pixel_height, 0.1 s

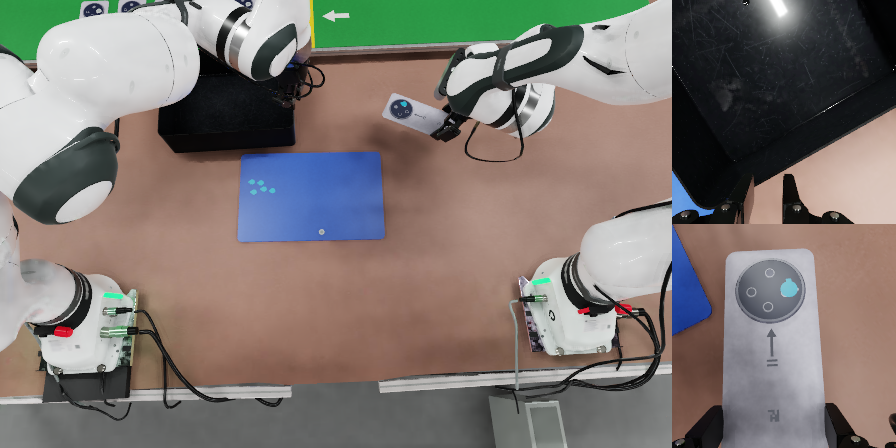R 248 934 550, -32 94 13, 42 2 91, 74. L -98 910 598, -4 100 3, 45 -1 90, 24. Camera 1029, 0 95 31, 100 0 0

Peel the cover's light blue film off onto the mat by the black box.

R431136089502492499487 L291110128498488499499
